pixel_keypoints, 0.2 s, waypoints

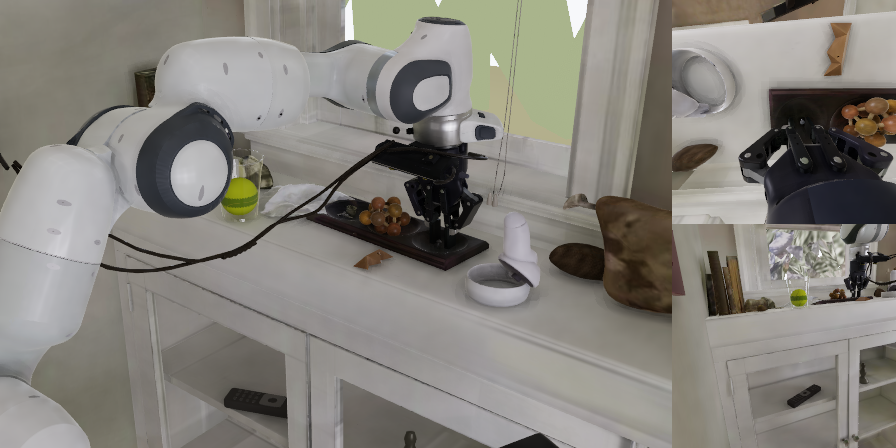R 170 22 1317, 6 90 44, -72 -26 64, 26. Camera 550, 0 -92 -38

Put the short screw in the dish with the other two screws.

R600418500615527500589515502
